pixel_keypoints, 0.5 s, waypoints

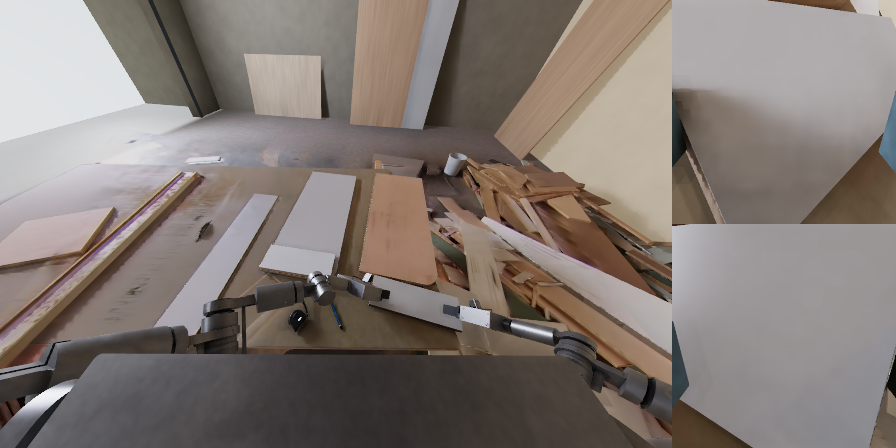R 428 316 672, -40 18 90, 88 36 32, 81. L 160 257 725, 79 31 54, 56 2 -83, 82. Base. Camera 740, 1 -71 -71

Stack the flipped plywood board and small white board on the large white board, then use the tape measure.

R660633442611615454629624450 L515579445549592455530582447 B500500499
